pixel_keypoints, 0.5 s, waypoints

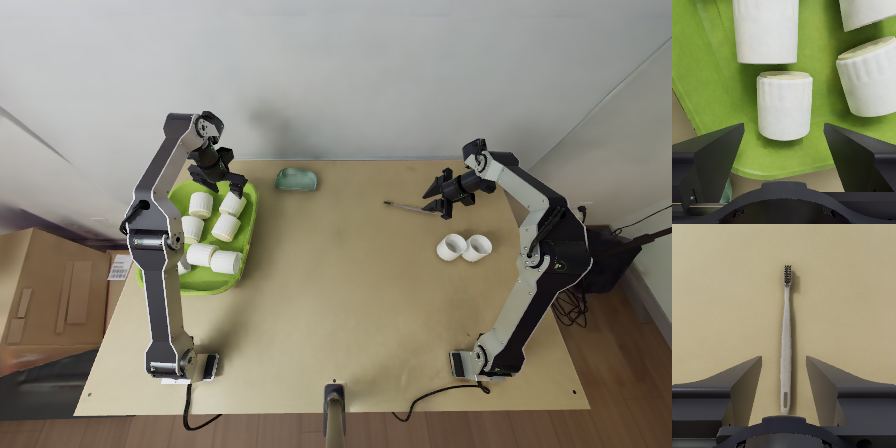R 285 -67 762, -46 28 85, 21 -89 41, 42. L -331 -94 735, -2 49 87, -96 -25 12, 76. Camera 702, 1 -46 -89

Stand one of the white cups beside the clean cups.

R619444519586479516587459513 L376413500380449499405459501
